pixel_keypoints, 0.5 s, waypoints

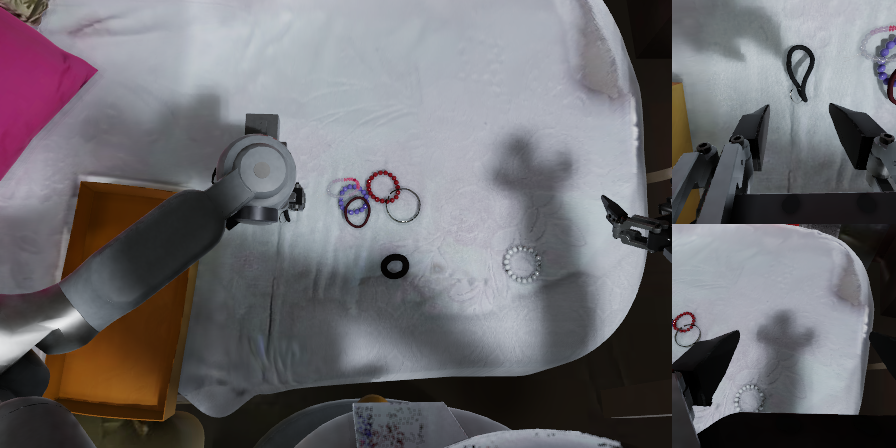R 408 -48 881, -19 -56 81, 97 -23 7, 98. L -95 -32 1062, 1 9 100, 100 3 -1, 51. Camera 1099, 0 -31 -95

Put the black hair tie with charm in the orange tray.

L438451525465466522426467521
